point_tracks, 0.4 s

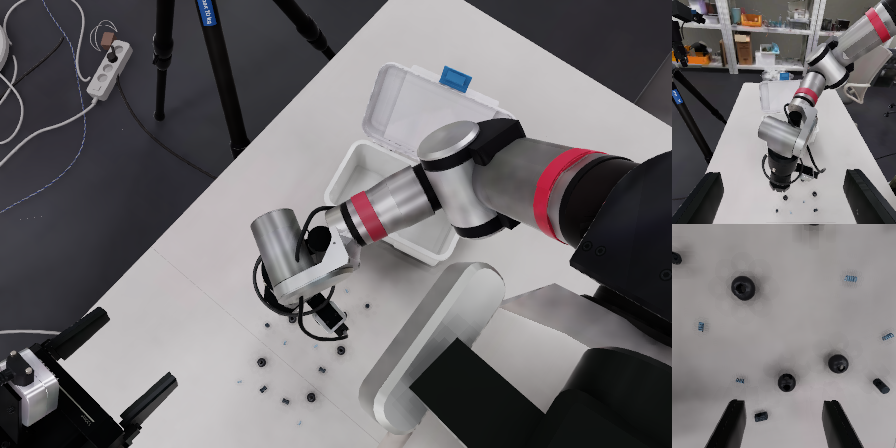R -68 120 905, 0 31 95, -73 65 -21, 56. L -201 126 477, 61 -59 53, 78 57 -26, 88. Camera 940, 0 -31 -95
0: (293.6, 275.3, 0.791)
1: (314.0, 275.1, 0.913)
2: (283.5, 302.9, 0.897)
10: (10.9, 458.0, 0.414)
11: (167.8, 390.3, 0.463)
12: (93.3, 319.4, 0.491)

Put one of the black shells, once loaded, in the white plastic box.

0: (294.1, 276.5, 0.796)
1: (308.7, 281.0, 0.916)
2: (289.5, 298.6, 0.905)
